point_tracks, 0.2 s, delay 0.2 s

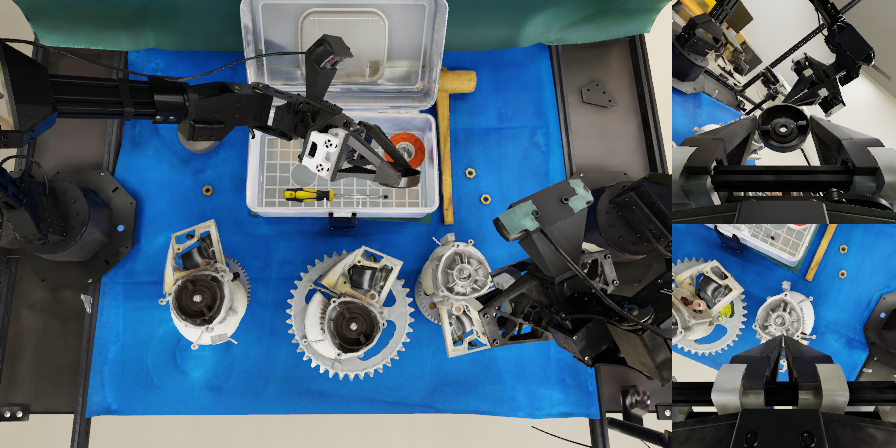R 199 65 535, -17 -12 98, 91 -40 11, 0. L 73 -68 552, 87 44 -21, -36 29 -88, 52. Camera 784, 0 -21 -98
0: (568.0, 307.2, 0.418)
1: (492.9, 280.9, 0.534)
2: (507.3, 274.1, 0.536)
10: (311.6, 132.0, 0.578)
11: (386.8, 175.5, 0.520)
12: (401.0, 164.9, 0.584)

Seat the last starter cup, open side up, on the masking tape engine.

0: (557.7, 329.2, 0.445)
1: (489.1, 297.4, 0.561)
2: (502.6, 290.0, 0.562)
10: (310.1, 128.9, 0.564)
11: (388.8, 174.6, 0.525)
12: (399.3, 160.6, 0.543)
